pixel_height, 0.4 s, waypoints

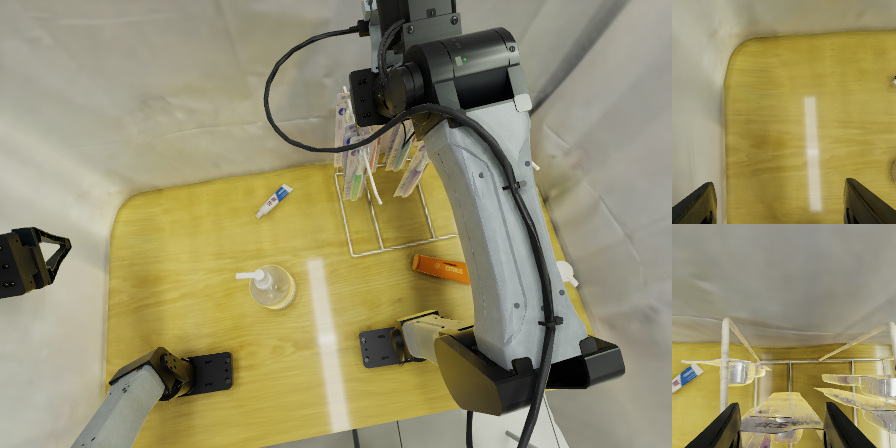R 59 394 328, -12 80 59, 98 0 21, 41. L -384 397 100, -10 86 49, 99 2 16, 61. Camera 723, -1 95 32, 100 1 0

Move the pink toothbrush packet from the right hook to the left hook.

R376095332502501501497 L034249327499501500501
